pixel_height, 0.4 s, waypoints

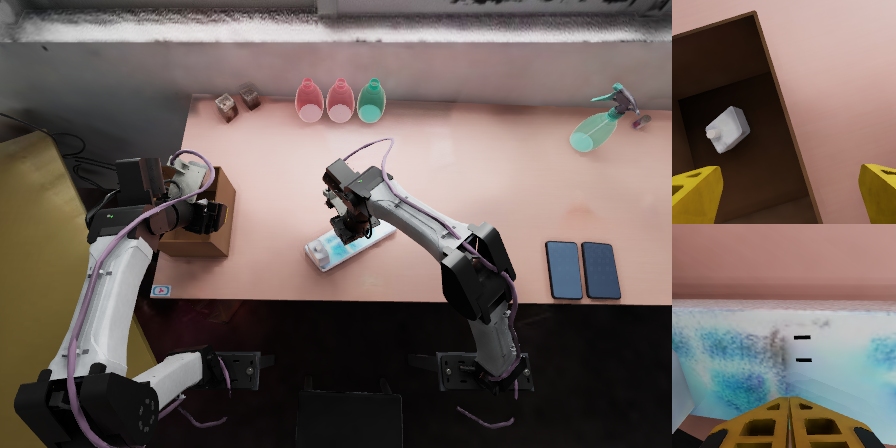R 37 802 260, -15 98 -11, 84 18 51, 0. L -283 674 287, 14 85 51, 96 1 -29, 71. Camera 852, 1 94 34, 100 -1 0

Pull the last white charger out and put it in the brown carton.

R349237050 L248239170499561498501
